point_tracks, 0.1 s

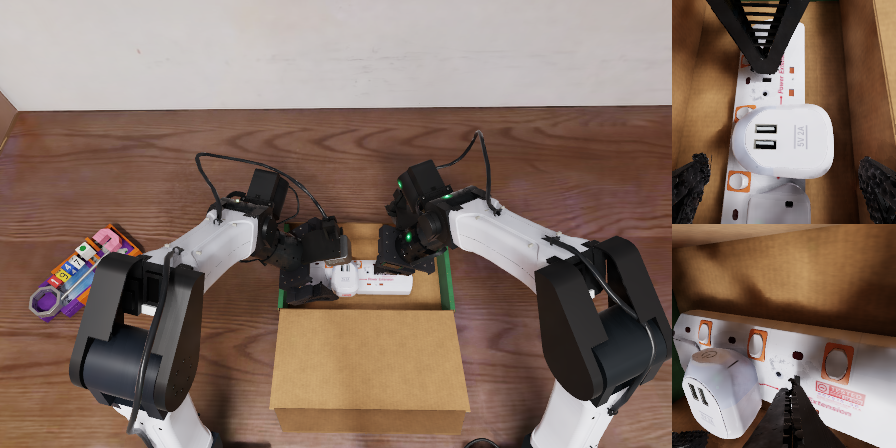R 80 77 833, -46 42 78, 88 25 39, 0. L -9 84 812, 68 37 64, 0 87 -50, 88. Camera 818, -1 -50 -87
0: (420.6, 240.9, 0.740)
1: (375.5, 265.7, 0.829)
2: (384.9, 268.1, 0.837)
10: (279.5, 249.2, 0.736)
11: (330.8, 301.1, 0.785)
12: (331.1, 244.8, 0.839)

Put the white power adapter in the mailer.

0: (418.4, 249.3, 0.750)
1: (374.8, 274.8, 0.839)
2: (384.1, 277.1, 0.847)
10: (286.4, 252.3, 0.745)
11: (337.7, 303.4, 0.792)
12: (337.3, 247.7, 0.847)
